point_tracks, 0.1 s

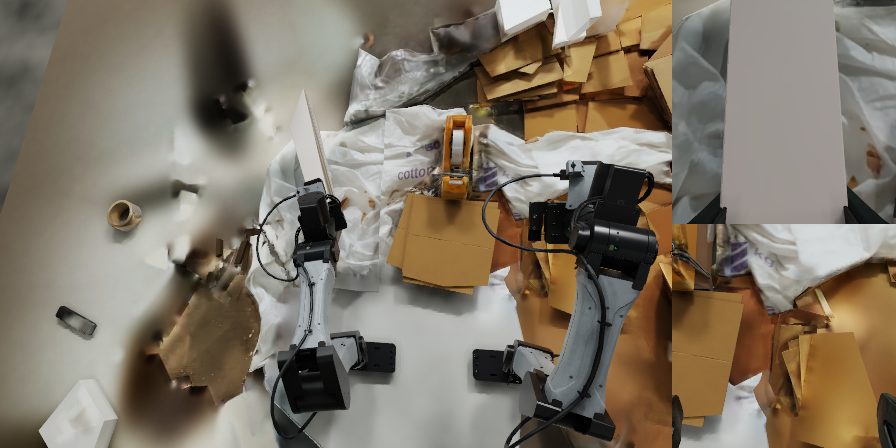R 411 -15 756, 23 -18 96, 97 0 -23, 98. L -32 -40 1054, -2 -42 91, 94 -31 -13, 42. Camera 1122, -23 -30 -93
0: (588.7, 228.5, 0.641)
1: (530.0, 215.7, 0.769)
2: (602.6, 215.2, 0.742)
10: (322.4, 228.9, 0.945)
11: (334.8, 204.1, 1.050)
12: (311.4, 212.0, 1.058)

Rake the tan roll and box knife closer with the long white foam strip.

0: (588.7, 228.5, 0.641)
1: (530.0, 215.6, 0.769)
2: (602.6, 215.2, 0.742)
10: (308.7, 216.6, 0.952)
11: (312.0, 195.6, 1.060)
12: (304.3, 197.7, 1.061)
